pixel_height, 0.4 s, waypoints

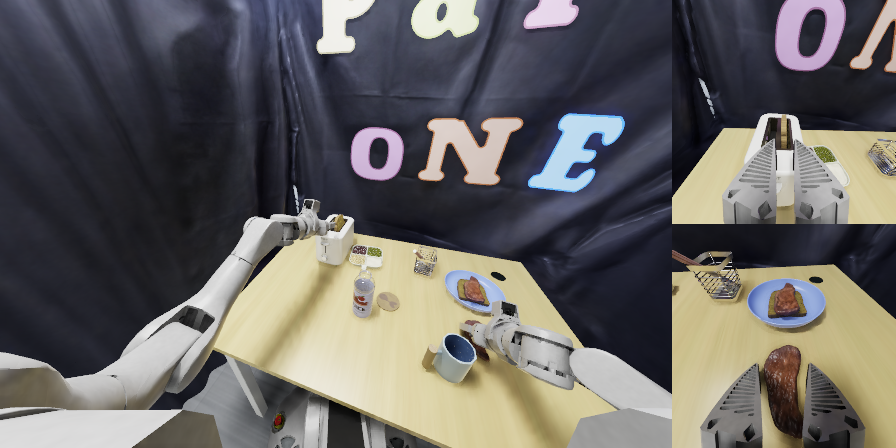R 474 636 383, 28 77 58, 90 0 -43, 84. L -28 427 746, 37 42 83, 93 -9 -37, 30. Base. Camera 660, 0 50 87, 100 0 0

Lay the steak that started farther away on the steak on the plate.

R476332022500500501486 L330224233500500500501 B500500500
